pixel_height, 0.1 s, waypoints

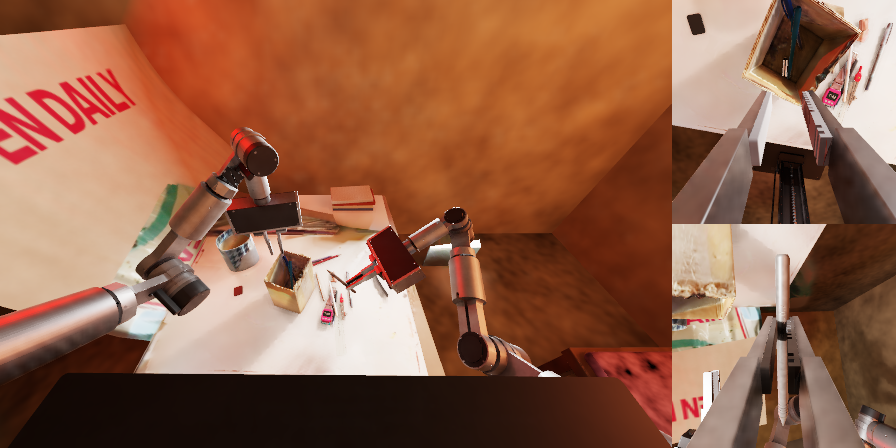R 32 528 324, -81 53 -26, 24 -11 -97, 7. L -169 488 408, 0 100 0, 98 0 19, 21. Base. Head 0 43. Camera 775, -1 69 72, 100 1 0

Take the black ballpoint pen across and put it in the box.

R350280270505495510493 L277250287500500500498 B500500501 E500499
